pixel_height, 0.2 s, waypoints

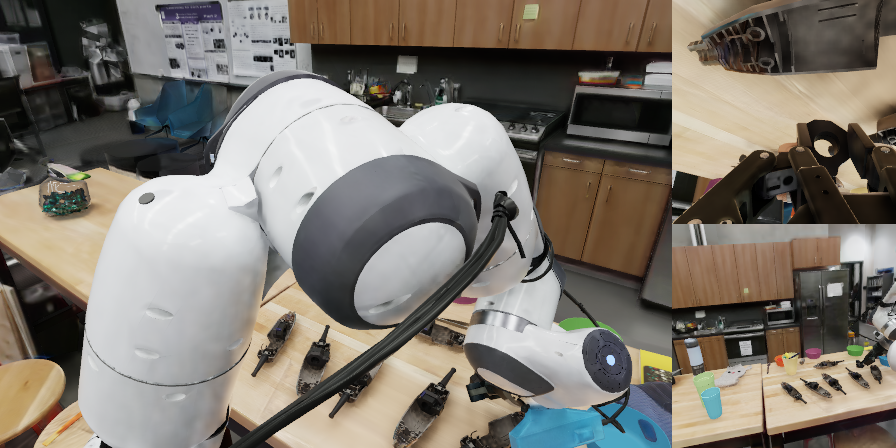R 242 627 598, -14 77 62, -97 1 -23, 32. Camera 676, -2 43 90, 100 4 0

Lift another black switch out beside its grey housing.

R485386040510499503468
